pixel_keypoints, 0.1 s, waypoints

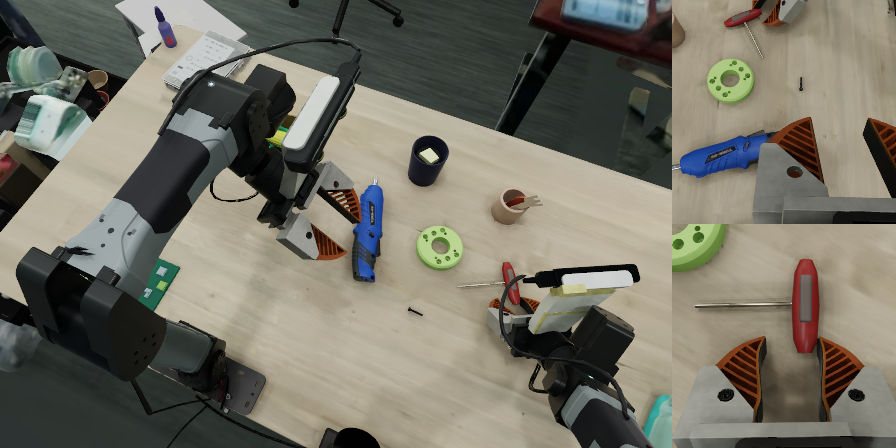R 326 153 797, -11 -33 94, 99 -6 9, 45. L 8 12 613, 68 56 47, -41 82 -39, 45. Camera 796, 1 -43 -90

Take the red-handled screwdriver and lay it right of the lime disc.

R738694406678629421718625417 L444435505494544503513484507
